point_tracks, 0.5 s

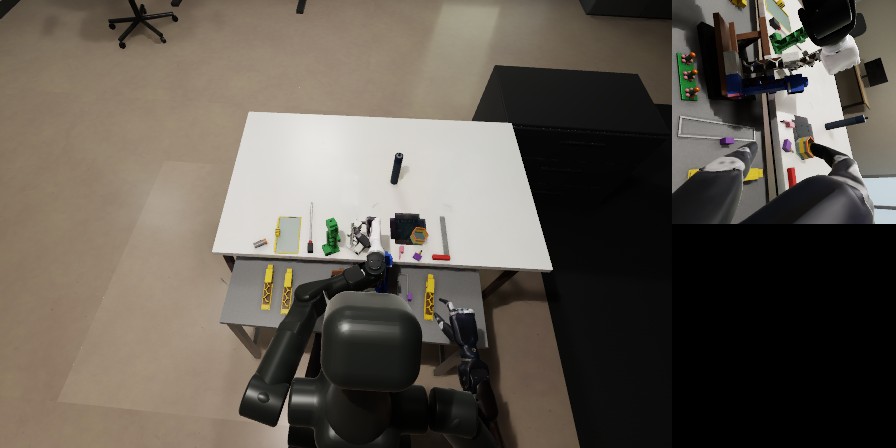R 321 262 1145, -51 -42 75, 16 -90 -40, 46, tips -10 79 175, -10 141 187, -17 88 124, -37 96 123, -56 103 119. L 80 7 1323, -72 -40 56, 67 -62 41, 23, tips -10 97 165, -12 147 168, 6 108 114, 22 106 114, 43 109 112. Camera 1281, 1 -53 -85
0: (468.6, 332.4, 1.055)
1: (435.9, 316.1, 1.158)
2: (441.7, 298.9, 1.132)
3: (-0.010, 0.079, 0.175)
4: (-0.010, 0.141, 0.187)
5: (-0.017, 0.088, 0.124)
6: (-0.037, 0.096, 0.123)
7: (-0.056, 0.103, 0.119)
10: (384.7, 240.1, 1.256)
11: (362.0, 222.2, 1.332)
12: (354.4, 229.5, 1.314)
13: (-0.010, 0.097, 0.165)
14: (-0.012, 0.147, 0.168)
15: (0.006, 0.108, 0.114)
16: (0.022, 0.106, 0.114)
17: (0.043, 0.109, 0.112)

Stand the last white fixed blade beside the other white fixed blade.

0: (468.6, 332.4, 1.055)
1: (435.7, 316.7, 1.159)
2: (441.8, 298.3, 1.131)
3: (-0.010, 0.080, 0.175)
4: (-0.010, 0.140, 0.187)
10: (385.9, 223.4, 1.159)
11: (361.1, 207.5, 1.238)
12: (357.0, 210.8, 1.230)
14: (-0.012, 0.148, 0.169)
